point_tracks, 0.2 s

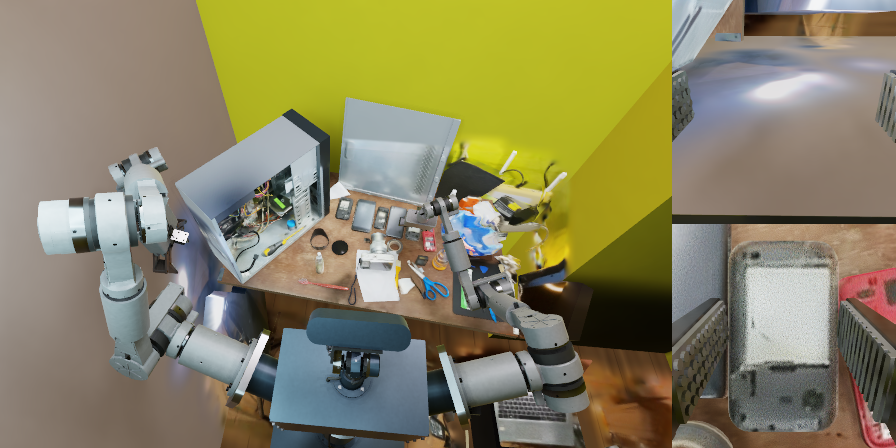R 294 10 1385, 9 15 99, 97 20 -11, 53. L -408 84 960, -1 54 84, -9 84 -54, 81. Camera 1210, 1 -54 -84
0: (418.8, 221.7, 1.267)
1: (404.7, 224.8, 1.389)
2: (424.3, 228.6, 1.381)
10: (161.5, 232.5, 0.859)
11: (172.9, 274.1, 0.933)
12: (185.2, 239.7, 0.987)

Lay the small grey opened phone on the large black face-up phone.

0: (418.8, 221.7, 1.266)
1: (405.7, 224.9, 1.388)
2: (423.2, 228.4, 1.381)
